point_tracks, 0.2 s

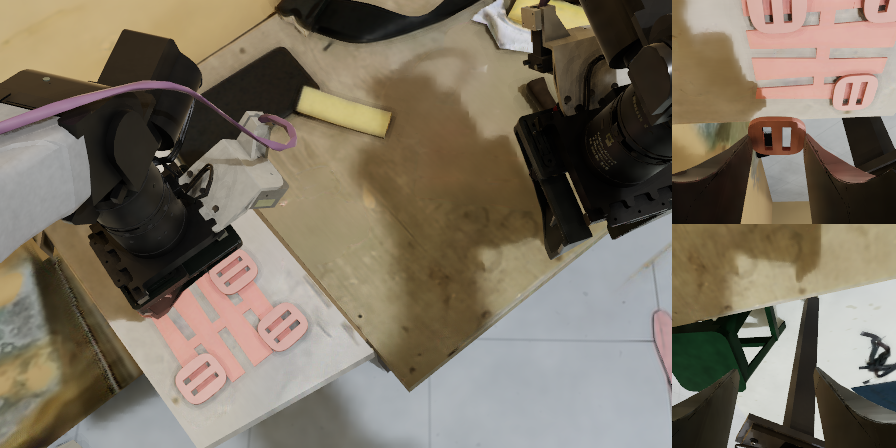R 203 5 636, -13 29 95, 94 -27 22, 56. L -163 57 690, 12 40 91, 58 71 -39, 37. Camera 708, -9 -41 -91
0: (660.0, 181.0, 0.522)
1: (541.5, 243.4, 0.628)
2: (622.2, 217.8, 0.644)
10: (100.0, 236.5, 0.580)
11: (169.7, 312.3, 0.678)
12: (138.3, 264.3, 0.701)

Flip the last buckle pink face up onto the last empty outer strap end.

0: (662.7, 186.8, 0.525)
1: (555.8, 247.3, 0.635)
2: (637.6, 217.5, 0.646)
10: (107.5, 242.0, 0.595)
11: (167.7, 314.9, 0.694)
12: (140.8, 272.9, 0.714)
